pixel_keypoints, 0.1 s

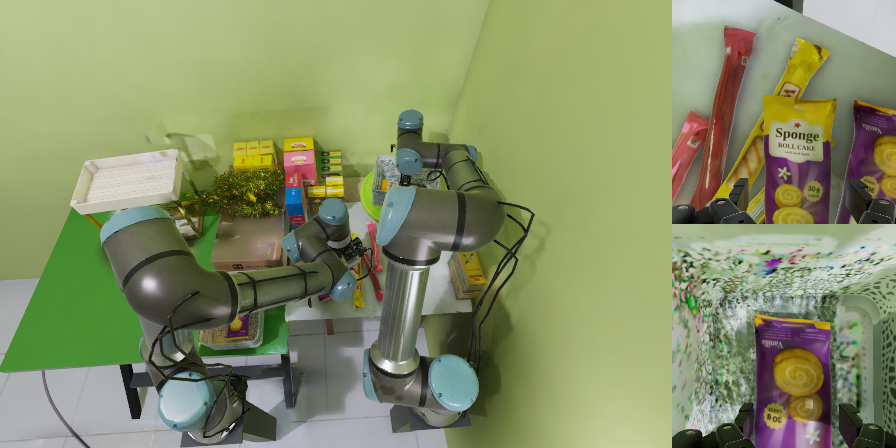R 252 -133 1284, 10 57 82, -18 82 -55, 71. L 24 135 1159, 9 55 83, -87 45 -20, 79. Camera 1098, -2 -56 -83

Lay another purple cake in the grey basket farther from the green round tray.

R571404482570423486568455481 L504536504494573504520552504
